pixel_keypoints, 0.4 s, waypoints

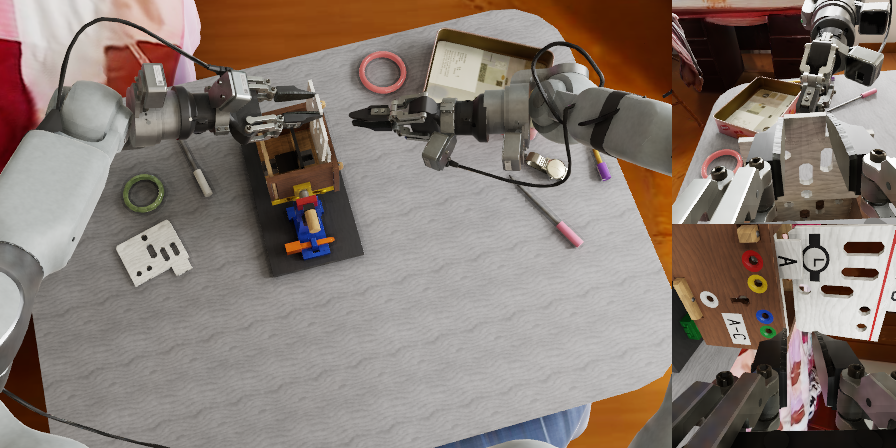R 32 -155 1160, -96 -3 27, -24 -34 -91, 20. L -34 -162 1086, 91 -11 39, 25 91 -32, 27. Camera 1254, 0 -33 -95

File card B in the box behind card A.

R603343500525351498519335502 L392333506477335510474316502
